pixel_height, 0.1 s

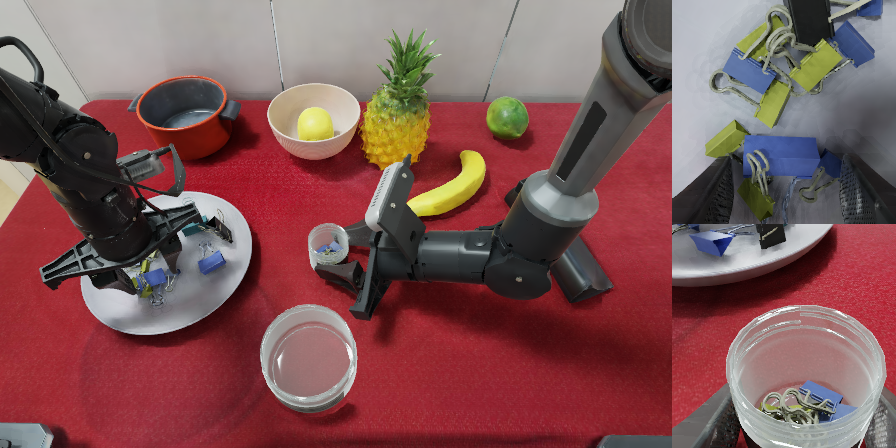R -9 433 268, -84 44 31, 35 1 94, 51. L -239 423 234, -7 100 2, 82 4 56, 45. Camera 458, -1 81 59, 100 1 0

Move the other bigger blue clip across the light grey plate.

R333253026500500500496 L150275031499499500501
